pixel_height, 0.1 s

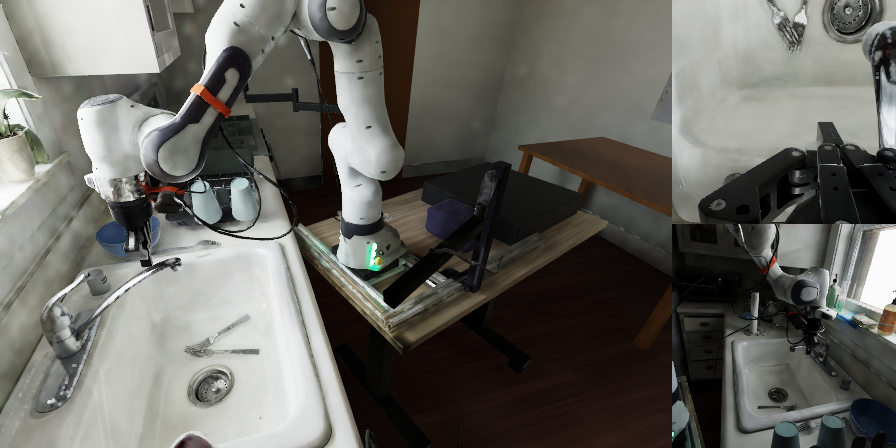R -419 461 613, -7 100 1, 25 3 -97, 0. Camera 605, 0 51 86, 100 0 0

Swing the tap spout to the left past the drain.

R151272137496501502499
